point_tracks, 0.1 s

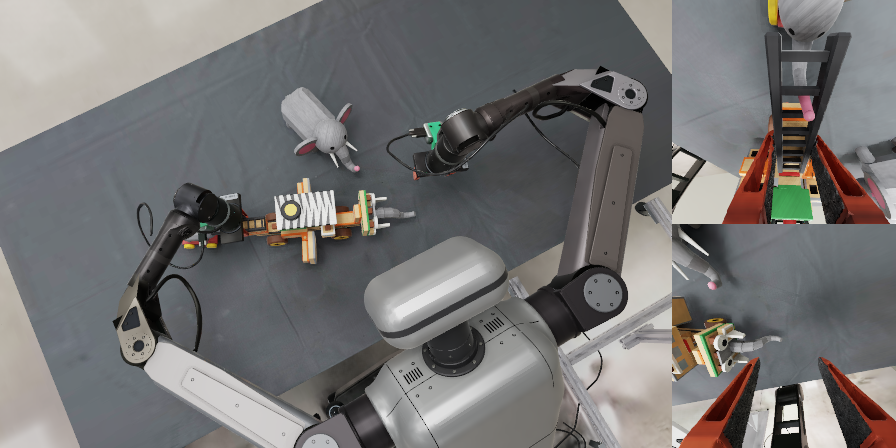R 211 -107 1124, -7 21 98, 99 -13 10, 62. L -210 3 1201, 24 18 95, -11 -97 21, 31. Camera 1281, 0 -21 -98
0: (447.2, 156.8, 1.007)
1: (413.9, 177.6, 1.120)
2: (449.9, 173.1, 1.128)
10: (223.5, 215.2, 1.087)
11: (245.6, 214.8, 1.207)
12: (247.2, 236.0, 1.196)

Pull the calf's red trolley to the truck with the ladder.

0: (455.1, 150.3, 1.002)
1: (419.8, 171.1, 1.115)
2: (456.1, 167.7, 1.124)
10: (231.2, 216.7, 1.091)
11: (252.8, 218.8, 1.210)
12: (253.9, 237.5, 1.199)
